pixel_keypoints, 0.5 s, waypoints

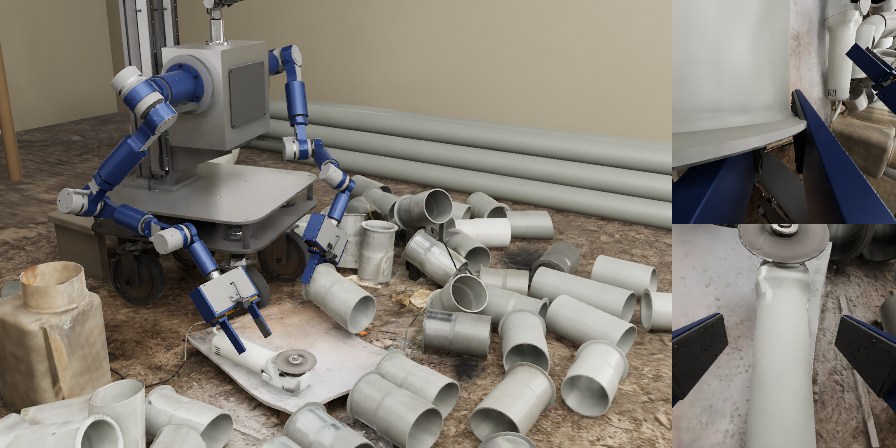R -198 277 1637, 54 84 -9, -56 28 -78, 86. L -77 156 1879, -36 87 -34, -42 -47 -77, 14. Camera 967, 0 -94 -34

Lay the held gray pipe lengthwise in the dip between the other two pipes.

R385576495426626497395654494 L497510503478564510482569503
